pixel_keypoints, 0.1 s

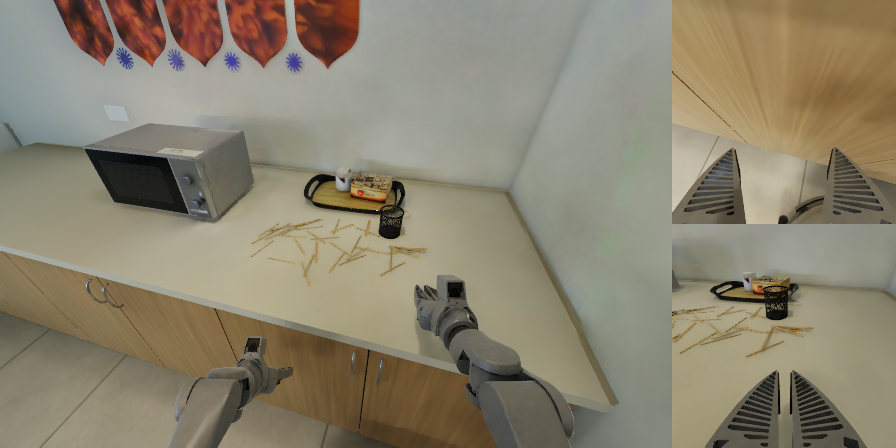R 235 179 737, 1 -13 99, 100 0 -1, 14. L -197 438 812, 3 38 93, 100 0 -3, 119. Base. Head 0 36. Camera 654, 0 -81 -59

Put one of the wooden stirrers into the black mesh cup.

R602627500581598500591598500 L423726500458718500412717500 B504497511
